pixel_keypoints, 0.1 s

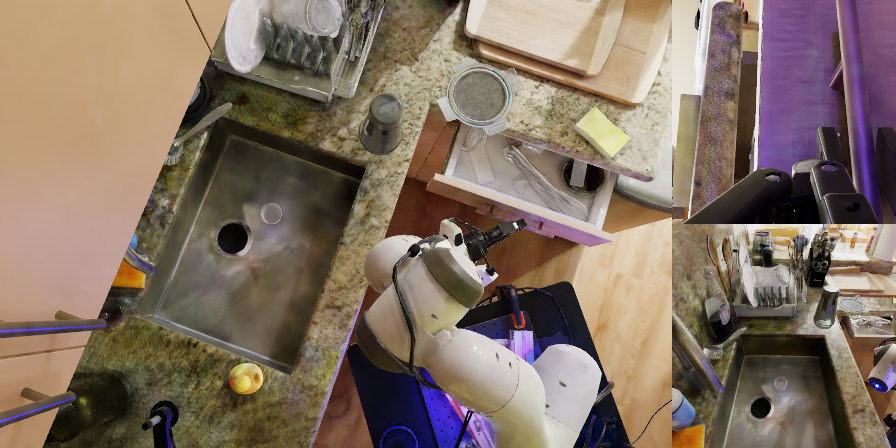R 459 4 1326, 91 -38 19, -6 32 95, 22. Camera 1387, 0 -16 -99

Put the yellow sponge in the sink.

R642528500686494494678506506
